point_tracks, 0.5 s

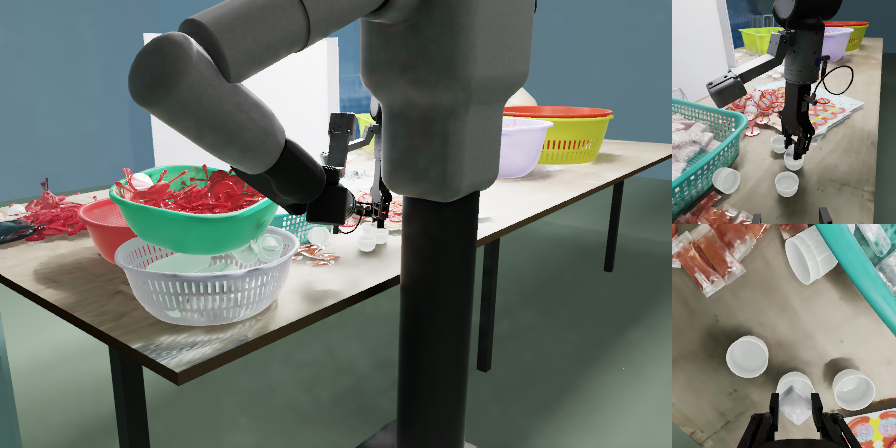R 95 -8 1325, -6 97 24, -18 -25 95, 29. L 35 -21 1137, 22 10 97, 97 5 -22, 57. Camera 384, 0 -97 -26
0: (382.9, 167.2, 1.296)
1: (381.3, 223.1, 1.301)
2: (375.8, 217.7, 1.348)
10: (341.3, 204.8, 1.020)
11: (374.1, 213.8, 1.128)
12: (334.9, 211.8, 1.145)

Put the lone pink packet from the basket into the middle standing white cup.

0: (382.3, 171.4, 1.298)
1: (381.4, 227.9, 1.297)
2: (374.4, 221.0, 1.357)
10: (341.3, 204.9, 1.020)
11: (374.3, 213.9, 1.128)
12: (334.7, 211.9, 1.145)
